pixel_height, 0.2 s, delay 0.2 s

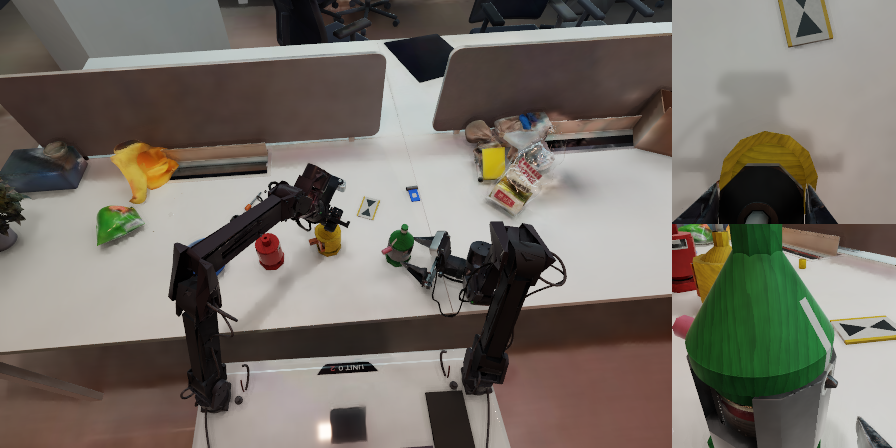R 194 862 497, -87 14 46, 47 0 88, 87. L -41 762 551, 27 86 43, 86 -1 -51, 40. Camera 913, -2 82 57, 100 2 0

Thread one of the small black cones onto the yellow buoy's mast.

R411252051500500500501 L327220137500500500460
